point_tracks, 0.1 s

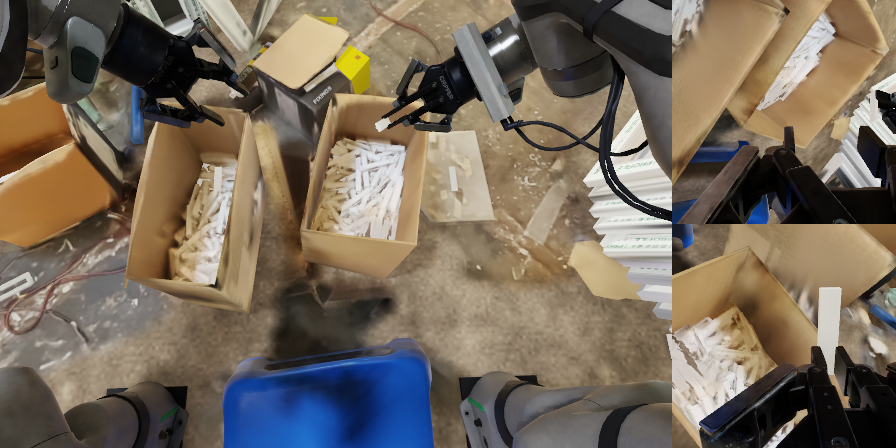R 97 -182 660, -80 37 47, -50 -85 -18, 14. L -151 -170 538, 58 22 78, 68 -66 -31, 53. Camera 907, 1 -32 -95
0: (457.0, 81.5, 0.603)
1: (396.1, 128.0, 0.663)
2: (386.8, 110.5, 0.657)
10: (147.5, 56.0, 0.444)
11: (245.0, 84.4, 0.527)
12: (214.5, 123.5, 0.550)

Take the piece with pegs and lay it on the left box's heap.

0: (465.8, 86.2, 0.592)
1: (392.9, 116.3, 0.631)
2: (389.7, 104.4, 0.627)
10: (169.5, 46.2, 0.455)
11: (267.2, 67.3, 0.525)
12: (242.0, 115.3, 0.547)
